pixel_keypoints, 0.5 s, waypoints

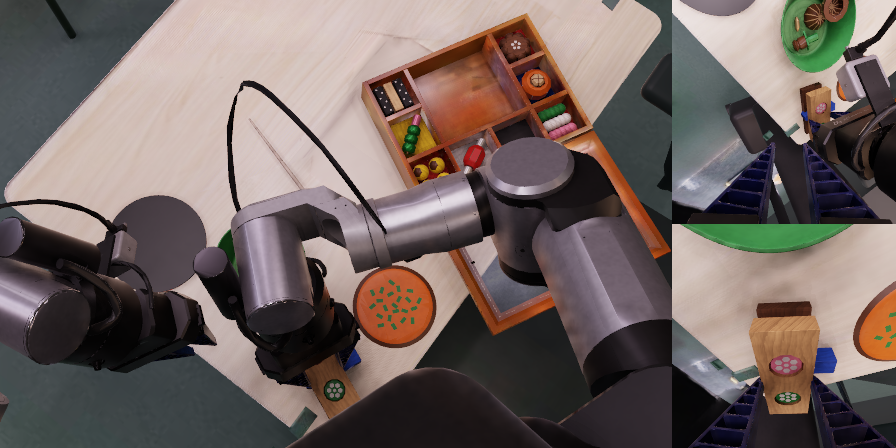R -16 186 1051, 13 48 87, 87 -48 13, 46. L -156 137 947, 42 21 89, 86 -42 -30, 30. Camera 1105, 0 -27 -96

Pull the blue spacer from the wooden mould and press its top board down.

R477660476485718482499706476 L301665505386665504349694505
